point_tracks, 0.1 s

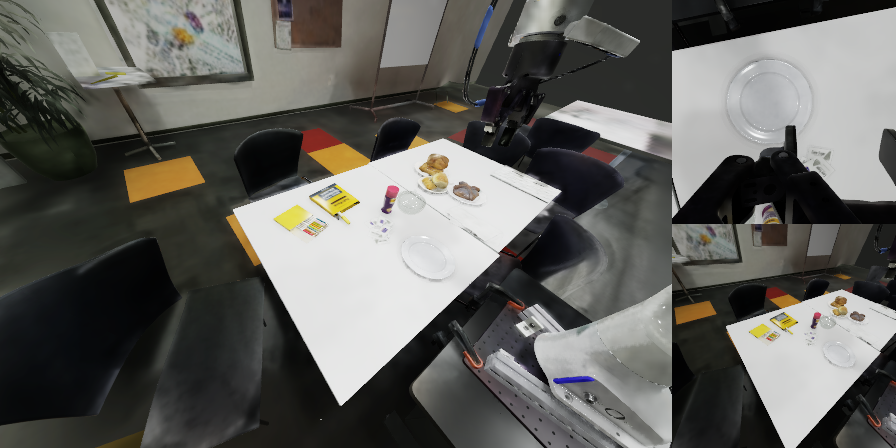R 342 -175 457, -8 85 52, -91 14 -38, 57. Camera 620, 8 -70 -71
0: (526.8, 73.8, 0.395)
1: (507.2, 142.1, 0.472)
2: (484.7, 142.0, 0.443)

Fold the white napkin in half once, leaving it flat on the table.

0: (520.6, 87.4, 0.432)
1: (501.6, 148.7, 0.505)
2: (482.4, 148.4, 0.488)
